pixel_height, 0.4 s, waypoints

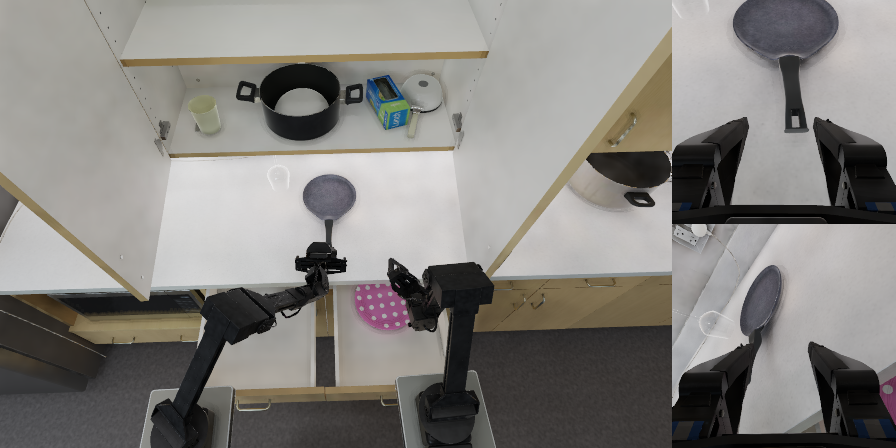R 172 1028 512, -17 31 94, 61 78 -15, 44. L -49 1052 579, 3 46 88, 100 1 -4, 53. Camera 1179, -1 84 54, 100 1 0

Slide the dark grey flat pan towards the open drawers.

R395265152500500500501 L328247081501492501499
